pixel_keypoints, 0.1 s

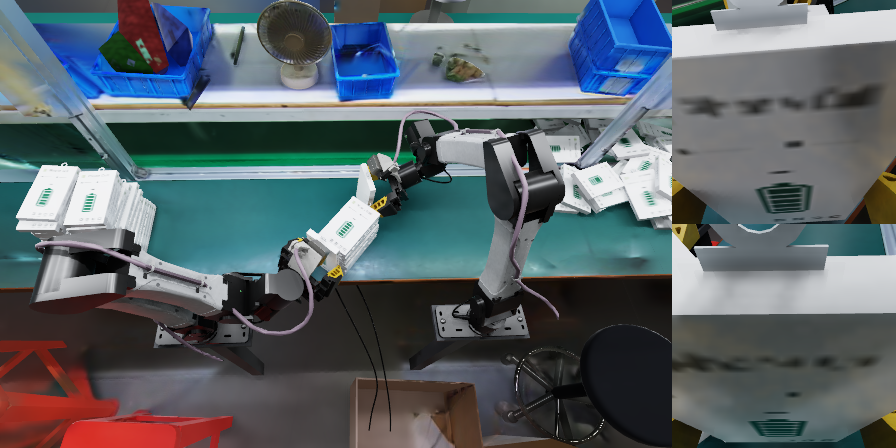R 77 -72 910, -87 40 29, -24 -85 47, 77. L -32 75 823, 59 -45 67, 76 60 -27, 78. Camera 843, 2 -47 -88

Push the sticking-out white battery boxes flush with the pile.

R576430513537482518528444510 L452593510501567514474533507
